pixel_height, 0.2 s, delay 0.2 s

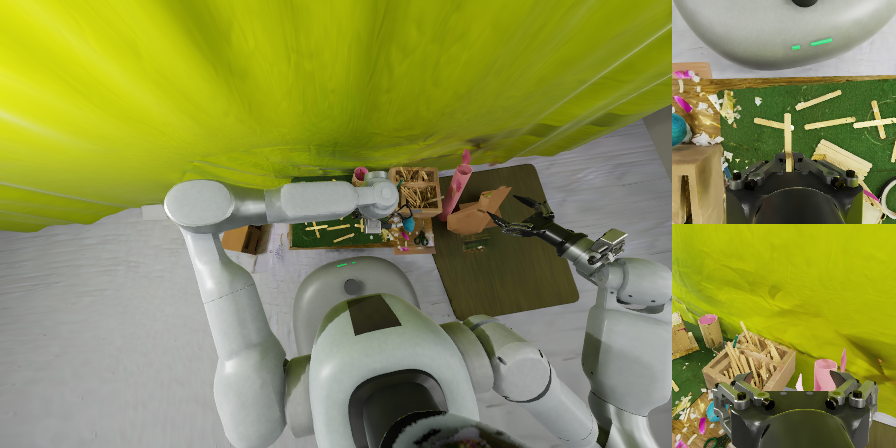R 498 623 170, -41 57 71, 86 -2 51, 97. L 96 776 162, 0 100 6, -100 1 -2, 7. Camera 899, 0 98 17, 100 0 0

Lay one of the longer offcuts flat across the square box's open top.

L344212148502431501497
